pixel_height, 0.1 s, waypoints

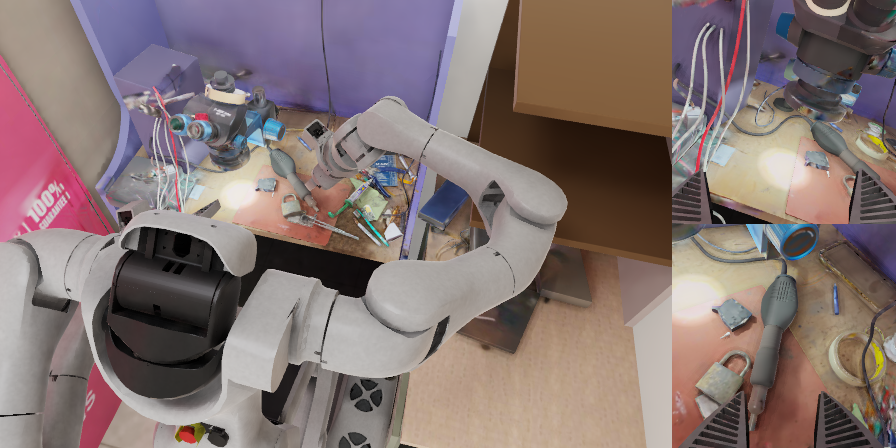R -39 874 787, -24 84 49, 73 -17 66, 59. L -327 847 670, 21 41 89, 95 -30 -9, 119. Camera 993, 0 80 59, 100 0 0

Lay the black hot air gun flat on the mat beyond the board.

done
